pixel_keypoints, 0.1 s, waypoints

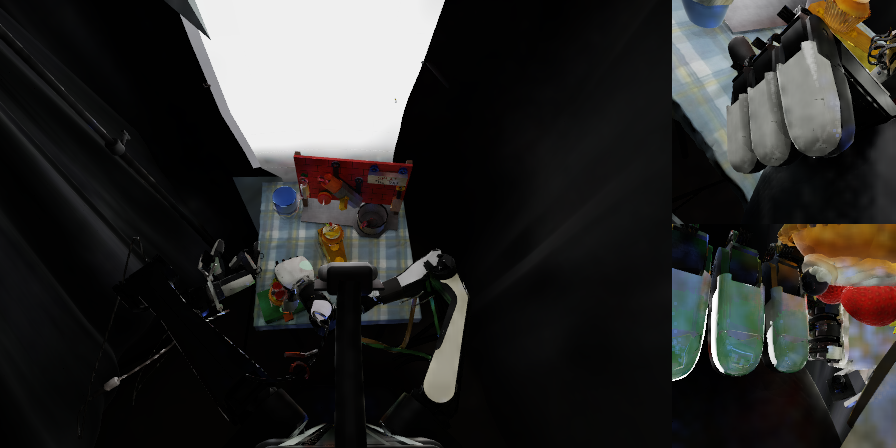R -154 199 1019, -74 48 48, 26 85 -46, 63, tips 47 122 71, 59 38 85, 27 85 -5, 45 78 -12, 57 81 -32. L -278 59 1023, -8 -62 78, 99 6 15, 82, tips 32 -128 75, 37 -21 85, 18 -76 6, 34 -76 -8, 48 -75 -21. Camera 1076, -1 -47 -88

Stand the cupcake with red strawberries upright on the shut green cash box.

R477578508446594496448613516t500500500i500500500 L398575499424532500385529499t500501500i500499500m500500500l500500500
